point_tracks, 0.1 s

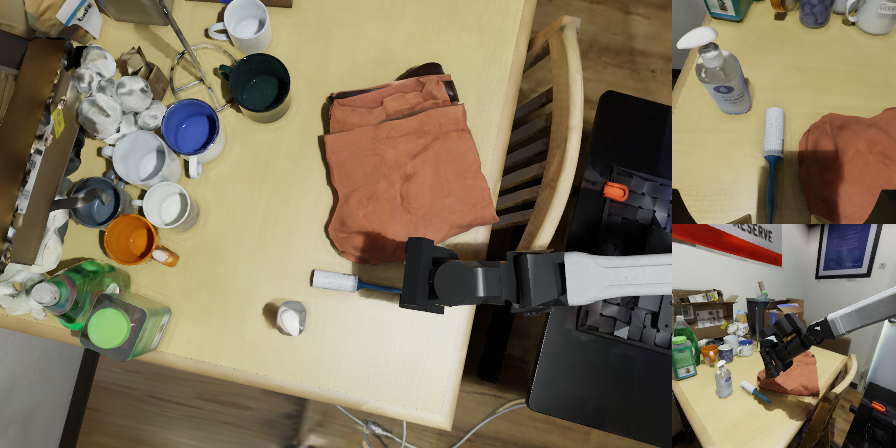R 119 88 1020, -72 0 69, 13 -98 14, 48. Camera 1150, 0 -11 -99
0: (476.1, 284.3, 0.937)
1: (408.0, 300.6, 1.016)
2: (413.0, 258.2, 1.025)

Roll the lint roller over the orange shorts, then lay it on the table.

0: (461.3, 290.6, 0.962)
1: (396.9, 305.0, 1.043)
2: (402.7, 263.8, 1.052)
